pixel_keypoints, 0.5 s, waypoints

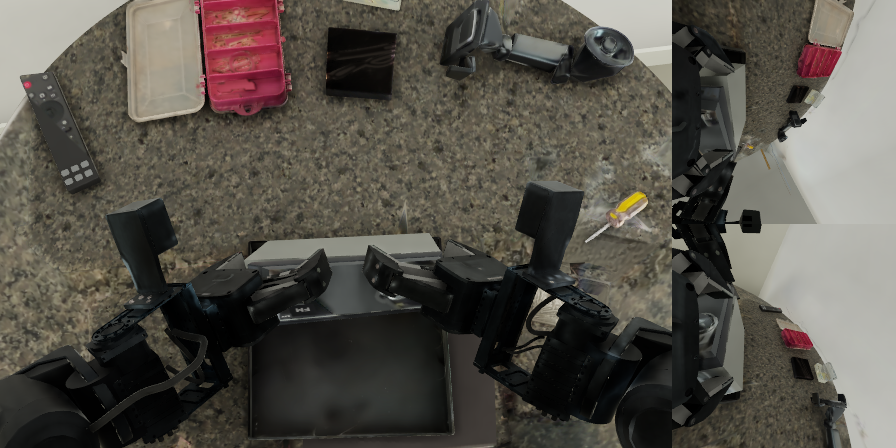R 62 25 797, -62 -40 67, 74 -3 67, 107. L -43 32 793, 57 -46 68, 75 -5 -66, 107. Camera 910, 0 -31 -95

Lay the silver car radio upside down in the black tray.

R642706502506626495590608500 L387728504517627499428621503
